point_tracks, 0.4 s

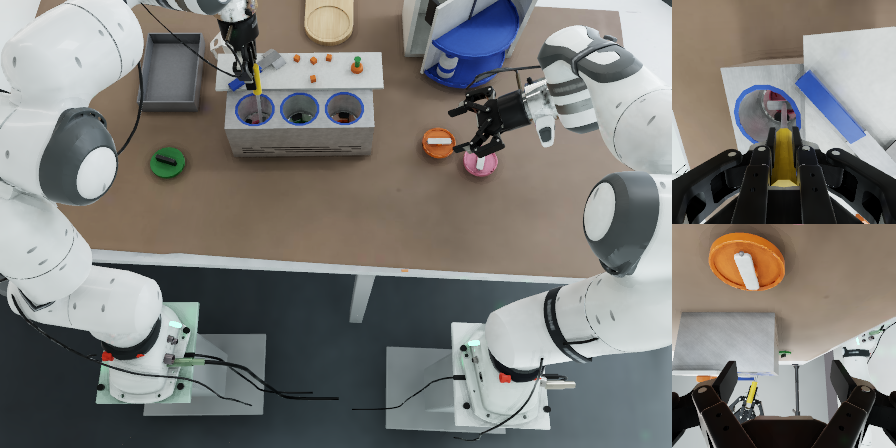R 252 -200 1121, -82 23 52, 2 93 -37, 87. L -183 -308 1112, 6 59 80, 5 -80 59, 18. Camera 1094, 1 -37 -93
0: (505.8, 113.5, 1.058)
1: (448.6, 111.5, 1.141)
2: (453.9, 153.9, 1.101)
10: (240.1, 32.5, 1.016)
11: (252.8, 76.4, 1.123)
12: (250.3, 87.5, 1.101)

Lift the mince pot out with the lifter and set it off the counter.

0: (505.7, 113.4, 1.058)
1: (448.6, 111.4, 1.141)
2: (453.9, 153.9, 1.101)
10: (240.6, 48.6, 0.997)
11: (251.4, 87.3, 1.109)
12: (250.0, 94.6, 1.099)
